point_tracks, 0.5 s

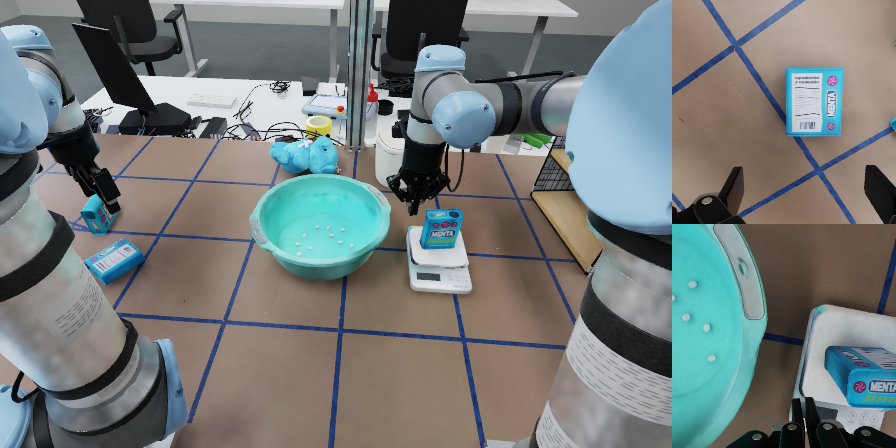R 166 -33 812, -1 75 67, 99 -8 11, 7. L -474 -42 768, -1 74 67, -80 -41 44, 87. Camera 674, 1 -74 -67
0: (421.8, 160.9, 0.732)
1: (406.9, 209.1, 0.810)
2: (418.9, 208.1, 0.813)
10: (76.9, 152.5, 0.687)
11: (90.0, 193.8, 0.791)
12: (117.8, 214.1, 0.744)

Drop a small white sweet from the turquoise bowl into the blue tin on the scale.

0: (470.6, 159.3, 0.750)
1: (452.7, 206.3, 0.829)
2: (461.6, 205.9, 0.830)
10: (77.0, 152.6, 0.687)
11: (90.0, 193.9, 0.791)
12: (117.9, 214.2, 0.744)
